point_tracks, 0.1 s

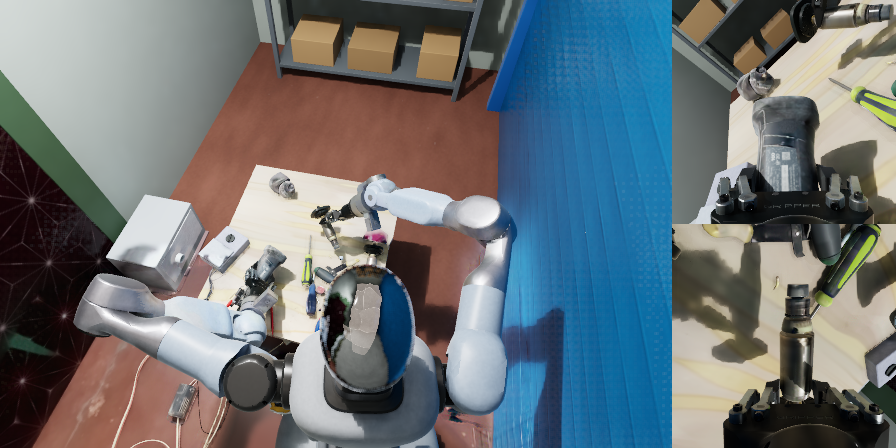R -37 -6 1404, -59 26 76, -75 15 -64, 35. L -238 147 1324, -2 -47 88, 70 63 35, 63. Camera 1275, -2 -55 -83
0: (346.2, 212.5, 1.313)
1: (331.3, 221.1, 1.421)
2: (319.3, 223.4, 1.387)
10: (258.5, 290.7, 1.218)
11: (273.6, 275.7, 1.338)
12: (254.4, 260.9, 1.309)

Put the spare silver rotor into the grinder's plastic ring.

0: (343.8, 215.0, 1.303)
1: (322.9, 221.3, 1.399)
2: (318.5, 221.4, 1.385)
10: (258.5, 290.7, 1.218)
11: (268.9, 272.2, 1.331)
12: (259.2, 264.6, 1.316)
